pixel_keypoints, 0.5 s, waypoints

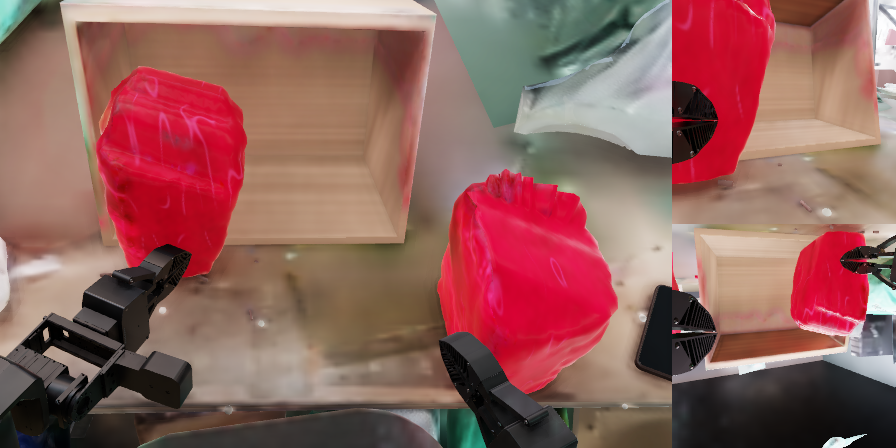R 120 122 778, -48 -75 45, 15 -58 -80, 0. L -197 41 965, 42 -53 74, -10 78 62, 0. Camera 857, 5 -64 -77

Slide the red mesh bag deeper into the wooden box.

R720859495641713496647699497 L283625510342546510342528510
